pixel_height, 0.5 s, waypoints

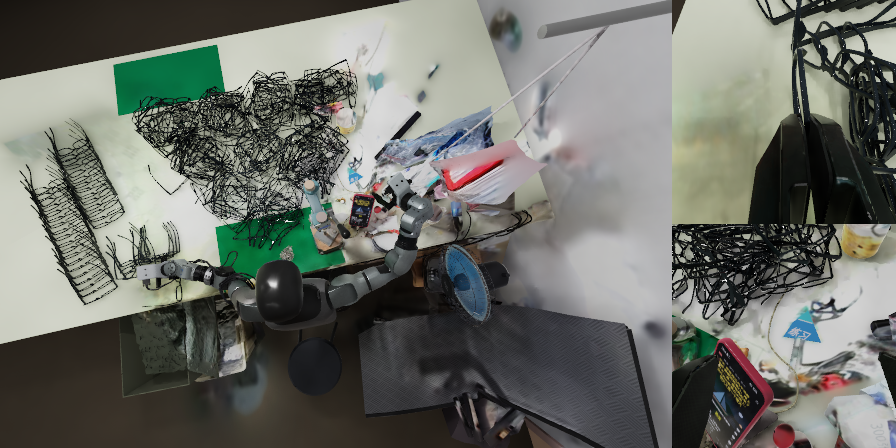R 161 867 268, -54 59 59, 75 3 66, 82. L -721 1051 -25, -89 44 -14, -17 -3 99, 3. Camera 1133, 0 99 16, 100 0 0

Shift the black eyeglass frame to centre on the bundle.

R384186266 L151273082500504500497
